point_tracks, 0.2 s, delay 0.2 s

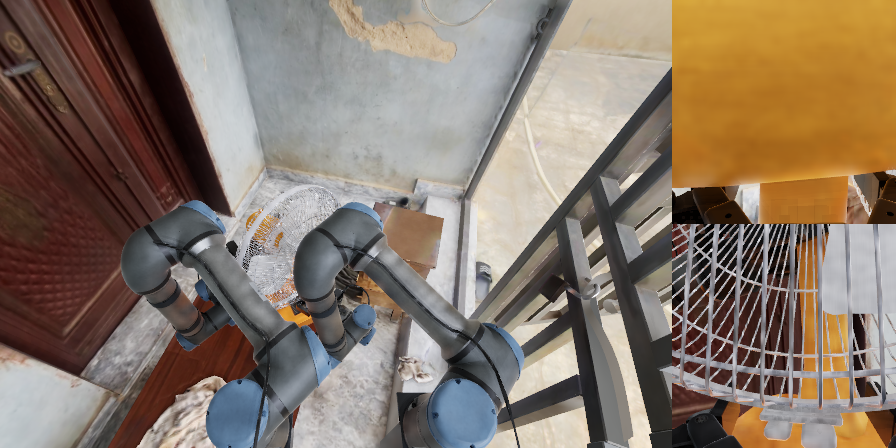R -138 229 1200, -81 -52 27, 57 -60 56, 82. L -210 49 1169, 77 -57 27, 62 57 -54, 78. Camera 1153, 0 -63 -77
0: (324.8, 304.2, 1.168)
1: (290.1, 295.2, 1.172)
2: (307.5, 275.9, 1.229)
10: (250.5, 257.3, 1.136)
11: (285.5, 245.5, 1.143)
12: (271.5, 229.5, 1.196)

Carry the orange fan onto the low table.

0: (322.4, 306.6, 1.171)
1: (287.4, 299.2, 1.170)
2: (303.8, 279.0, 1.229)
10: (245.8, 263.1, 1.131)
11: (280.6, 249.9, 1.142)
12: (265.8, 234.3, 1.192)
